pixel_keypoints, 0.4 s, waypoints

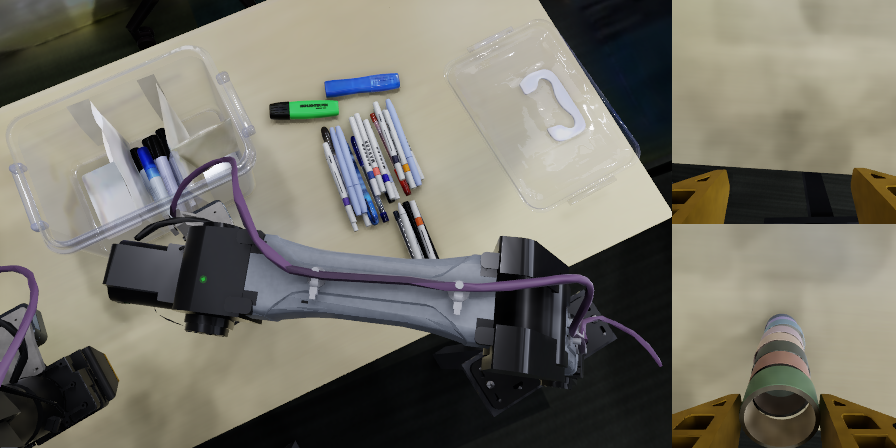R -112 77 692, -7 11 99, 87 -49 11, 35. L -293 184 627, -7 12 99, 86 -49 12, 58. Camera 830, 0 -24 -97

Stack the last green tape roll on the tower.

R398595503380620501438572505 L182783500270720500200778500
